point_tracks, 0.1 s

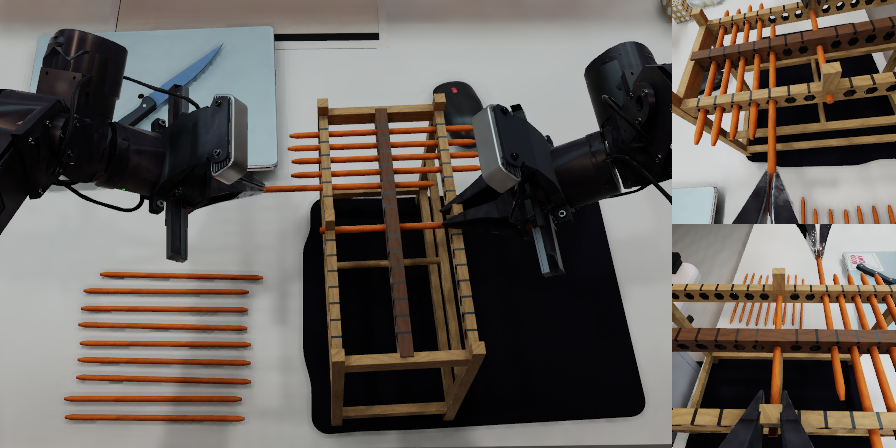R 113 -9 729, -86 30 41, -7 -86 50, 12. L -84 -36 752, 80 16 58, 5 94 -33, 5. Camera 830, 1 -49 -87
0: (583.5, 172.1, 0.680)
1: (459.0, 229.3, 0.721)
2: (454.0, 200.1, 0.737)
10: (131.1, 160.6, 0.682)
11: (249.3, 198.6, 0.748)
12: (249.0, 174.9, 0.756)

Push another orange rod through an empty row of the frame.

0: (583.4, 172.0, 0.680)
1: (458.0, 223.7, 0.724)
2: (454.9, 205.4, 0.734)
10: (165.9, 159.1, 0.686)
11: (280.4, 194.9, 0.752)
12: (279.9, 175.9, 0.759)
